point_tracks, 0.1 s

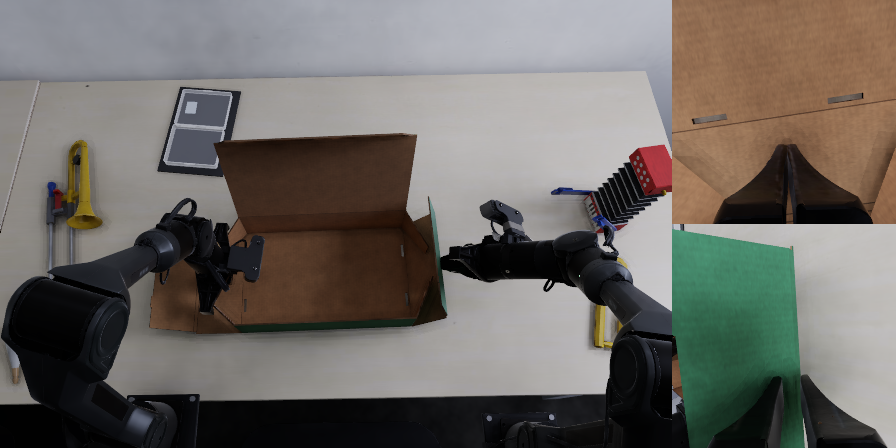R 198 68 854, -64 10 76, 76 23 61, 12. L -207 105 926, 6 41 91, -9 91 -40, 0. Camera 911, -1 -39 -92
0: (513.3, 260.3, 0.763)
1: (444.4, 261.6, 0.845)
2: (455.8, 265.0, 0.864)
10: (207.2, 257.6, 0.816)
11: (225.3, 284.7, 0.922)
12: (227.2, 274.5, 0.930)

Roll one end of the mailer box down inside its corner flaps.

0: (511.2, 262.3, 0.762)
1: (442.0, 264.9, 0.842)
2: (453.4, 268.1, 0.862)
10: (208.9, 262.7, 0.824)
11: (225.7, 291.1, 0.927)
12: (227.6, 281.0, 0.936)
